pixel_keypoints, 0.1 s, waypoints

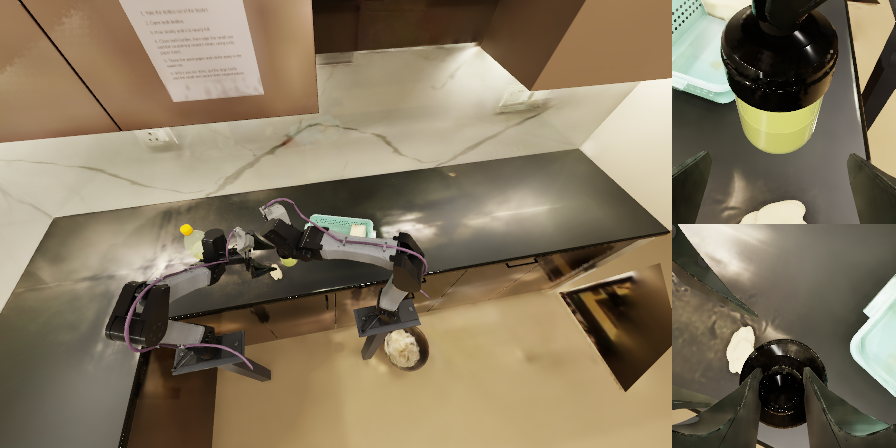R -179 60 877, -46 -20 86, 81 -49 32, 26. L -230 120 934, 96 -9 25, 22 78 -58, 86. Camera 971, 0 -57 -82

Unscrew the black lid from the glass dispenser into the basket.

R459542500445529505450524495 L405556502441571501439529507
